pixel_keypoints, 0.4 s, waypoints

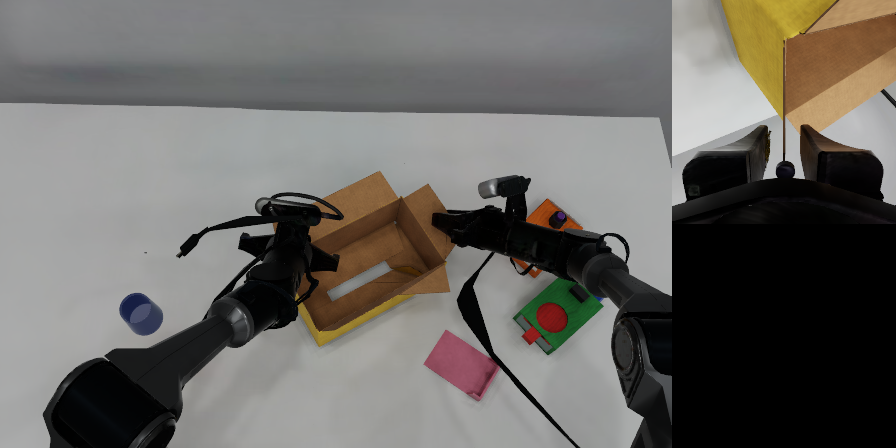R 177 -9 1020, -72 -23 66, -70 16 -70, 23. L -63 17 972, 6 -33 94, -97 -23 -2, 0. Camera 1065, 1 -41 -91

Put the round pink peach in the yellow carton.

R689526483629494486613501482 L405607453425550457436558456
